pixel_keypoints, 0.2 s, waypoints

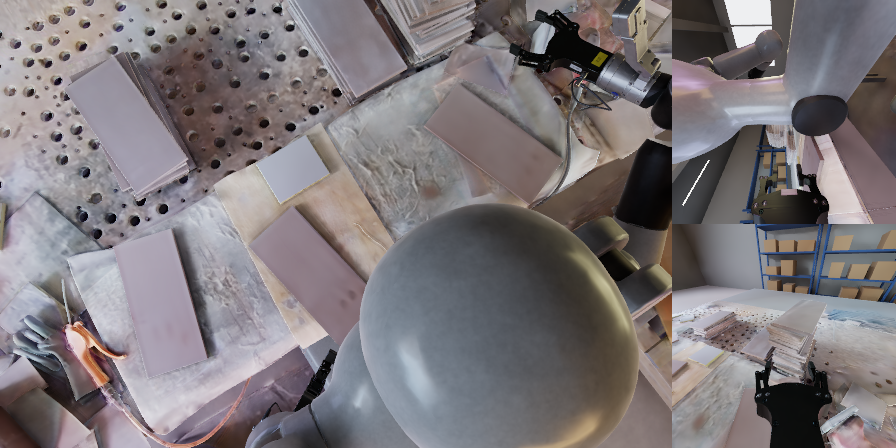R 332 -324 882, -76 -55 35, 62 -78 12, 69. L -11 247 945, 49 -86 13, 1 16 99, 35. Camera 1100, 0 -16 -99

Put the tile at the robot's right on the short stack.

L461790506495699503494704509
